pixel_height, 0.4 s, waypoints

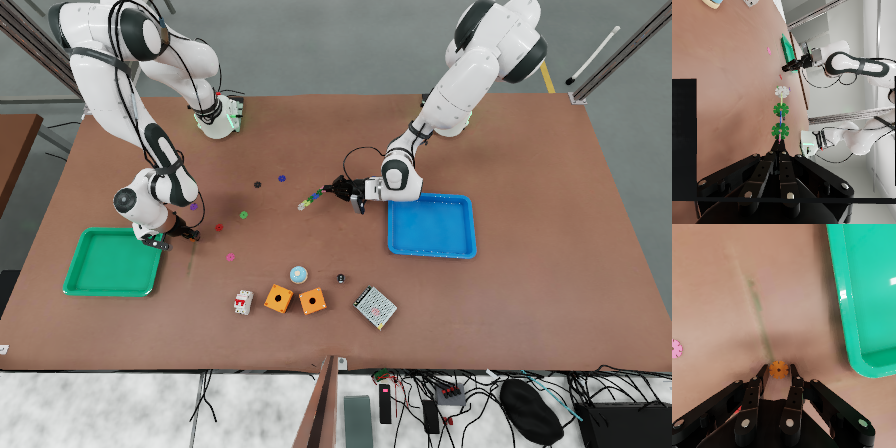R -586 1032 318, -1 100 0, -97 -1 24, 39. L -48 937 480, -93 31 18, -25 -93 28, 2. Camera 1043, -1 94 34, 100 1 0

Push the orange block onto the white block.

R193238012500499500499 L327189107500500500498
